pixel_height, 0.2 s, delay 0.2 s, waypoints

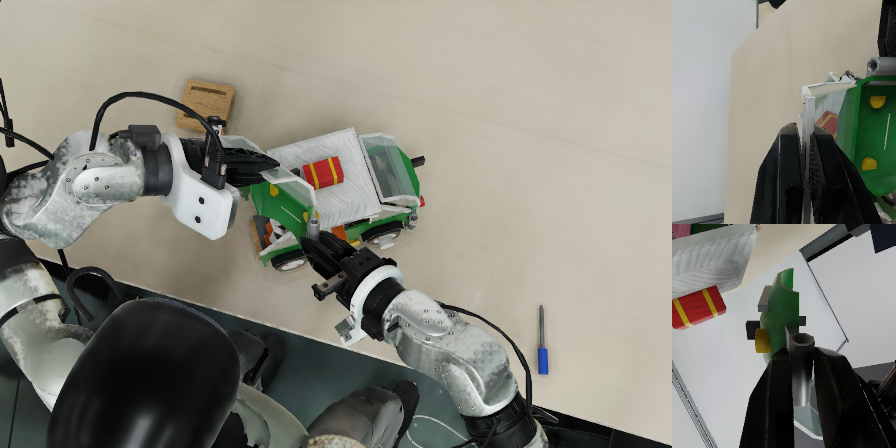R -25 695 202, -66 36 66, -75 -38 -54, 13. L -70 617 252, 86 48 20, -25 72 -64, 5. Camera 928, 0 95 30, 100 0 0

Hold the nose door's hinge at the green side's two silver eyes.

R314239233499500501510 L268170312500500499495
